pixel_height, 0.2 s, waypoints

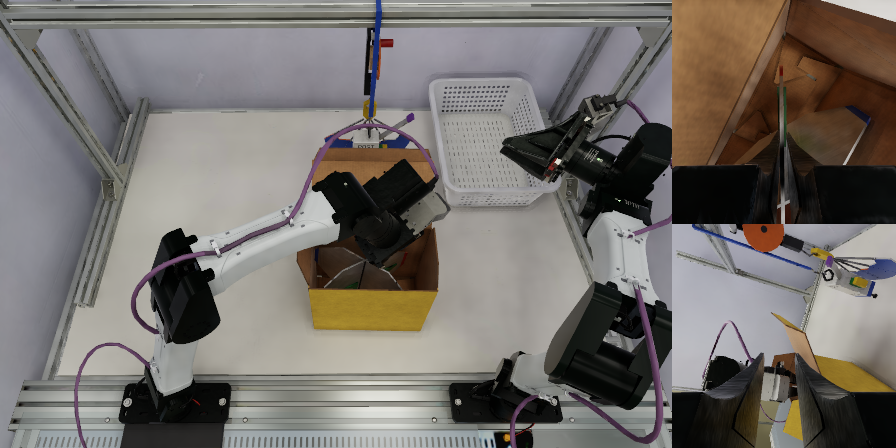R 285 605 513, -77 0 63, 21 94 26, 26. L 84 772 394, 40 89 22, 48 0 -88, 3. Camera 954, -1 86 51, 100 1 0

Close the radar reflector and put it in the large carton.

R511145349500500500501 L390252190507500488497
